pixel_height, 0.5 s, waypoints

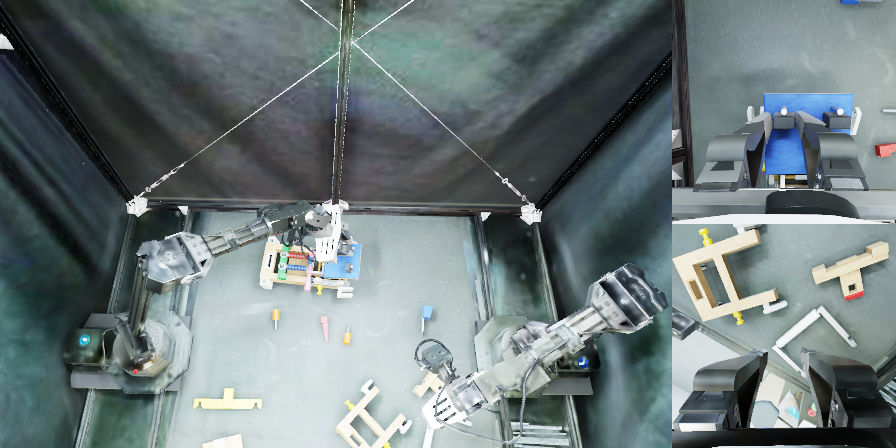R 251 1053 64, -17 98 -11, 87 20 45, 29. L 69 1109 468, 48 87 -4, -10 1 -100, 22. Camera 1236, 3 90 44, 100 -3 0

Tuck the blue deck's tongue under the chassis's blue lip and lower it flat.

R439413183500500500500 L343250120499500500486
